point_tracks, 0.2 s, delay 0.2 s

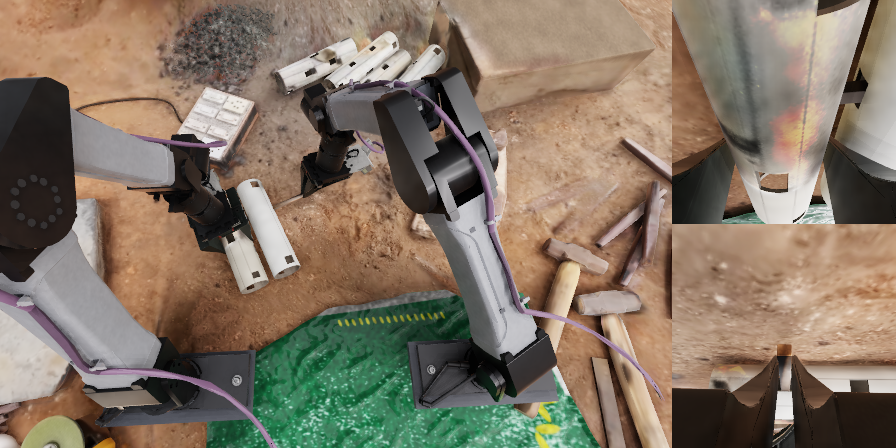R -67 -77 698, -23 48 85, 45 82 -35, 8. L -221 39 655, 13 36 93, 89 -46 5, 60. Camera 661, 1 -36 -93
0: (316.3, 157.2, 0.596)
1: (305.3, 186.6, 0.703)
2: (310.3, 196.1, 0.693)
10: (207.8, 221.8, 0.544)
11: (252.6, 233.2, 0.658)
12: (220.2, 249.8, 0.653)

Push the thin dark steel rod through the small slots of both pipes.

0: (314.3, 157.5, 0.595)
1: (305.0, 187.9, 0.701)
2: (308.4, 194.6, 0.694)
10: (208.0, 223.0, 0.546)
11: (244.2, 239.0, 0.657)
12: (228.2, 247.0, 0.655)
